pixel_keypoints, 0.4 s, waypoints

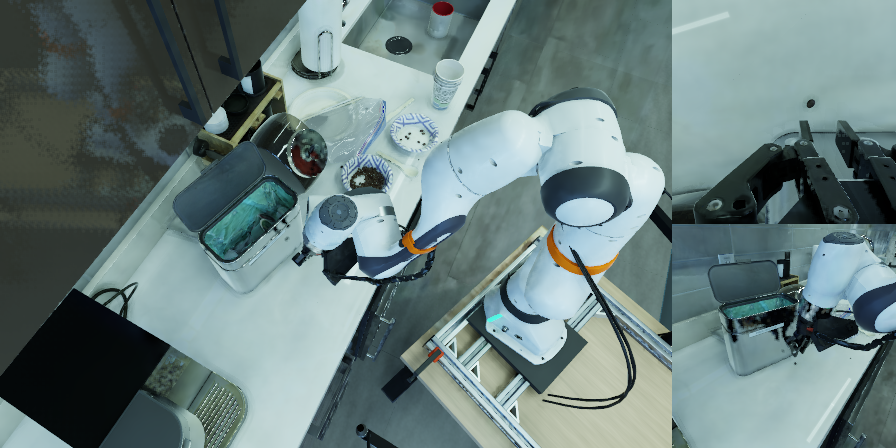R -68 69 1129, -21 26 94, -68 65 -34, 27. Camera 1105, 0 -46 -89

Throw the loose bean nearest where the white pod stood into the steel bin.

R481529530480533528466554526
